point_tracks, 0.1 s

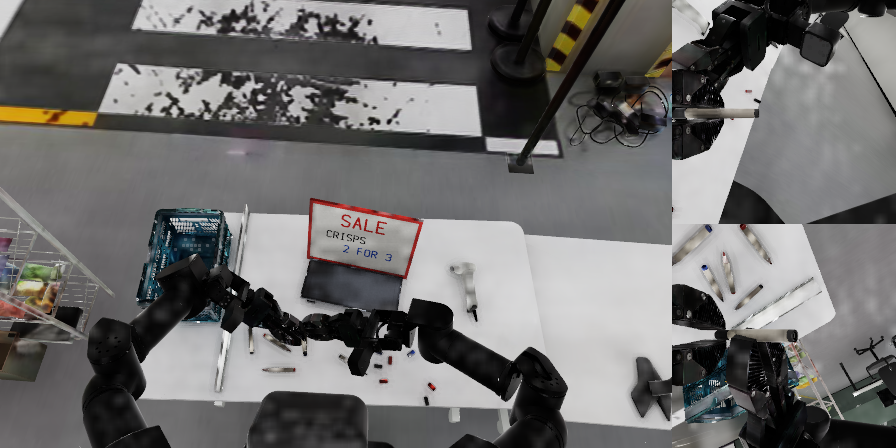R -76 267 1210, -89 7 45, -30 -83 -47, 10. L -92 284 1168, 76 61 23, -65 72 24, 10. Camera 1380, 2 -48 -88
0: (348.6, 328.5, 1.156)
1: (308.6, 331.2, 1.217)
2: (304.9, 322.8, 1.203)
10: (261.2, 310.2, 1.140)
11: (295.7, 341.2, 1.171)
12: (303.1, 333.4, 1.164)

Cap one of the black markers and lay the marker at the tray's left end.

0: (345.2, 327.2, 1.165)
1: (306.2, 333.9, 1.226)
2: (299.9, 319.9, 1.203)
10: (258.2, 308.9, 1.147)
11: (292.8, 338.9, 1.180)
12: (299.3, 331.9, 1.175)
